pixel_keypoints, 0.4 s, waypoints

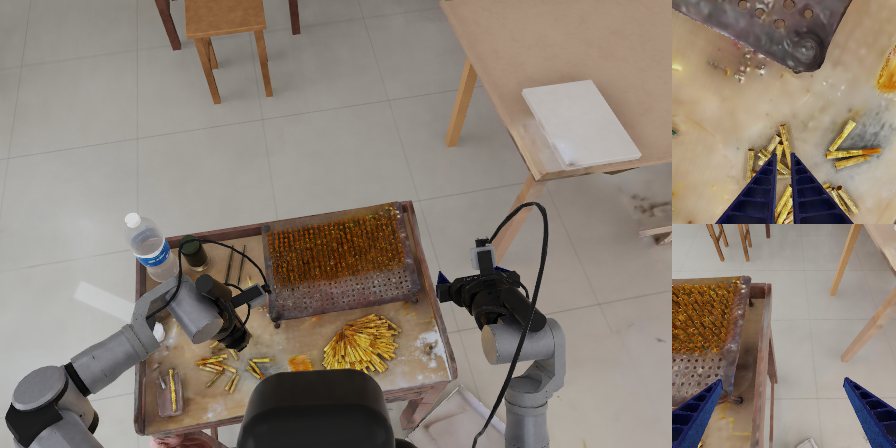R 277 99 1144, -15 -40 91, 98 -17 8, 103. L -216 251 1226, 22 33 92, 59 70 -40, 14. Camera 1248, -2 -48 -88

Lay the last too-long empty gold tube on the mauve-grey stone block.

R650611500600576500655561500 L394655537417671535411659532
